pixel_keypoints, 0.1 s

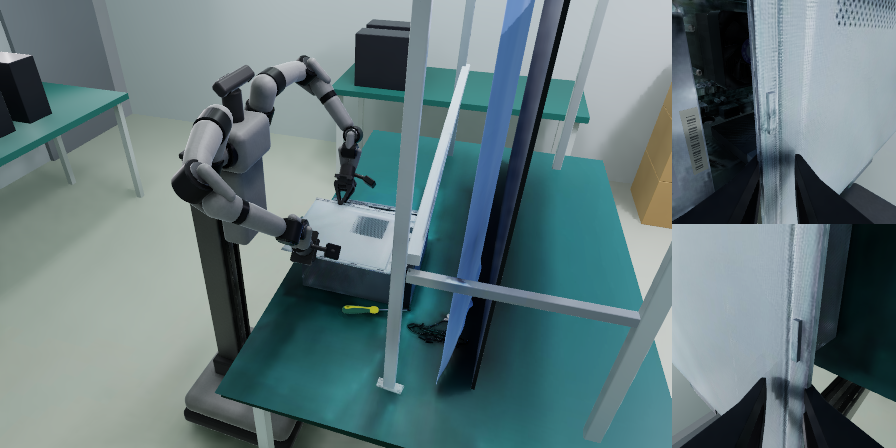R -75 88 1540, 21 26 94, -23 95 -21, 21. L 19 -77 1786, -19 97 -16, -20 -20 -96, 20. Camera 1153, 0 -83 -56

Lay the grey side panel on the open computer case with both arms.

R473520516484525514481539516 L516417508508462510509465505
